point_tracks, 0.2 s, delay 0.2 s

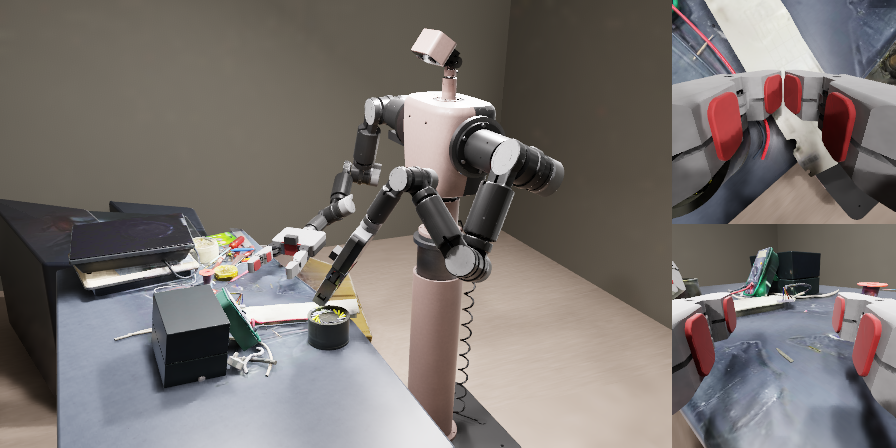R -193 134 1936, -37 37 -85, -93 -9 37, 106. L -42 206 1752, -47 75 47, 37 -32 87, 13. Camera 845, 0 -94 -34
0: (287.8, 252.9, 2.038)
1: (289.4, 272.2, 1.913)
2: (251.1, 267.3, 1.959)
10: (341.3, 269.2, 1.696)
11: (322.4, 299.0, 1.767)
12: (317.5, 304.3, 1.738)

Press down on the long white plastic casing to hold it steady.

0: (287.2, 254.4, 2.038)
1: (288.7, 273.6, 1.913)
2: (250.4, 268.4, 1.959)
10: (341.1, 270.3, 1.698)
11: (322.2, 300.1, 1.769)
12: (317.3, 305.4, 1.740)
